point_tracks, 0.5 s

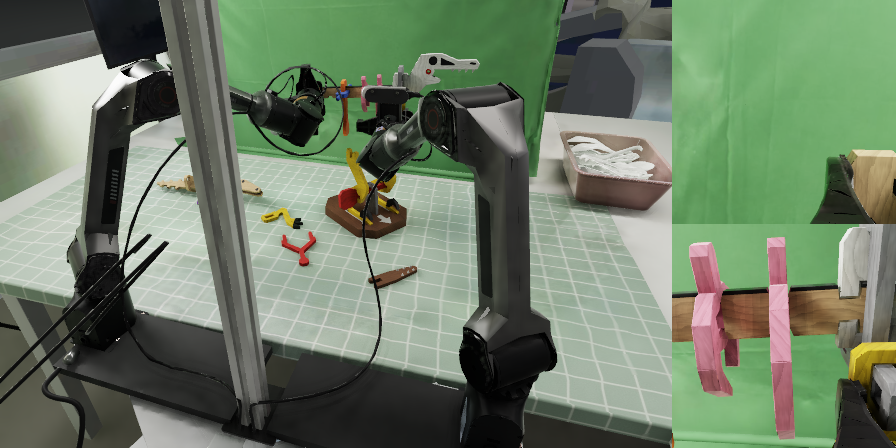R 131 -232 904, 26 -55 79, 96 10 -25, 25. L -54 -293 959, 2 -51 86, -9 -85 -51, 24. Camera 531, 0 -84 -54
0: (389.1, 136.1, 0.809)
1: (387.6, 113.3, 0.910)
2: (409.2, 114.0, 0.898)
10: (307.7, 107.9, 0.856)
11: (310.5, 82.7, 0.948)
12: (312.9, 102.5, 0.970)

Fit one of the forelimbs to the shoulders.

0: (389.0, 136.0, 0.810)
1: (385.5, 113.2, 0.912)
2: (412.0, 114.0, 0.897)
10: (308.4, 108.2, 0.856)
11: (312.1, 88.5, 0.954)
12: (313.1, 97.6, 0.964)
